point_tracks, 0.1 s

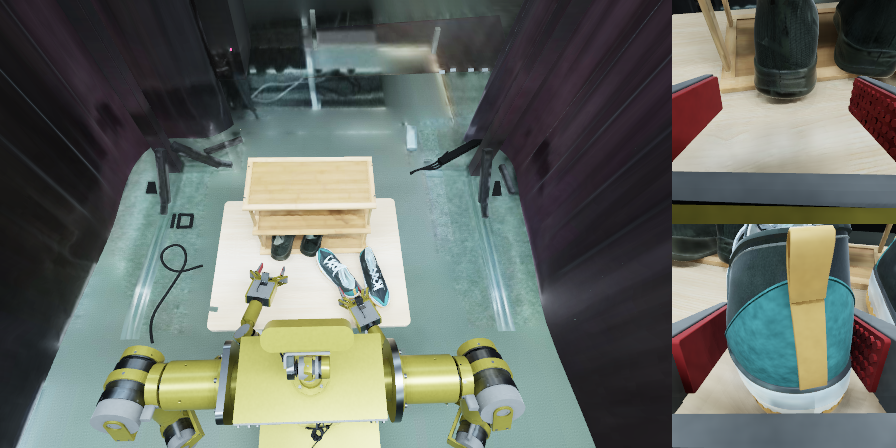R 48 252 1441, -39 -59 71, 91 -35 22, 62. L -252 172 1430, 12 -50 86, 99 15 -5, 81. Camera 1424, 2 -49 -87
0: (361.0, 308.7, 1.356)
1: (338.7, 290.1, 1.432)
2: (357.1, 282.3, 1.450)
10: (264.4, 286.4, 1.327)
11: (285.5, 268.8, 1.427)
12: (260.9, 265.0, 1.433)

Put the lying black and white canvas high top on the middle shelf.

0: (361.3, 309.5, 1.338)
1: (343.9, 287.7, 1.416)
2: (353.6, 283.9, 1.425)
10: (264.3, 287.5, 1.329)
11: (285.7, 269.7, 1.428)
12: (260.8, 265.8, 1.434)
